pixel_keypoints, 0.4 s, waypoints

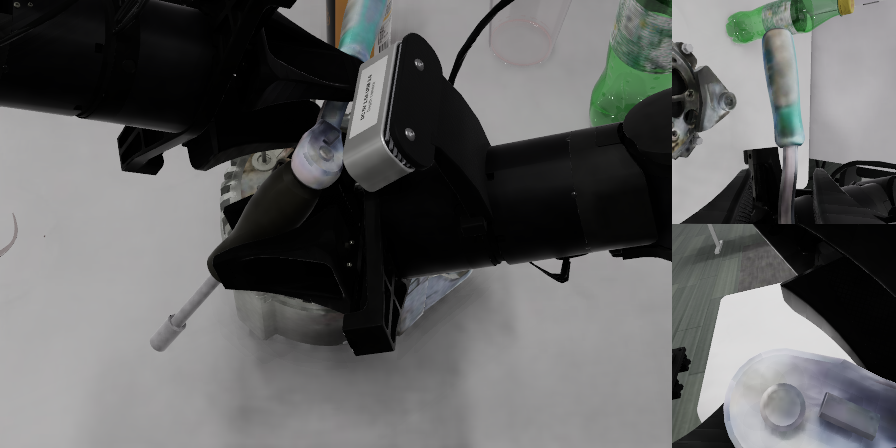R -45 9 555, -94 16 30, 10 -71 70, 25. L -8 -63 544, 82 9 57, 53 -49 -69, 32. Camera 703, -1 -54 -84

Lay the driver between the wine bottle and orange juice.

R640472504408552520415511488 L269252504505299522484332482
